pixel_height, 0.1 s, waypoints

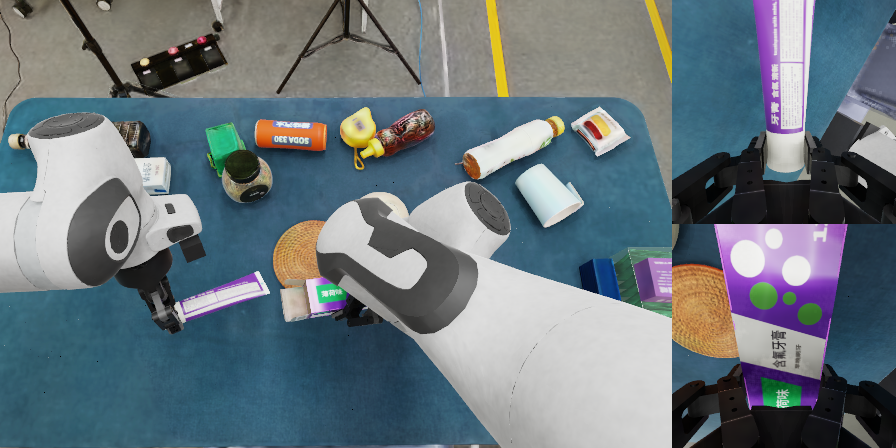R 3 730 172, -49 86 -9, 19 1 -98, 54. L -247 681 131, 6 92 -40, 46 -38 -80, 30. Camera 835, 0 93 38, 100 0 0

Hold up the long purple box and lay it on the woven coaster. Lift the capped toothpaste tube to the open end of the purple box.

R340291098499498498499 L173311152491518493470
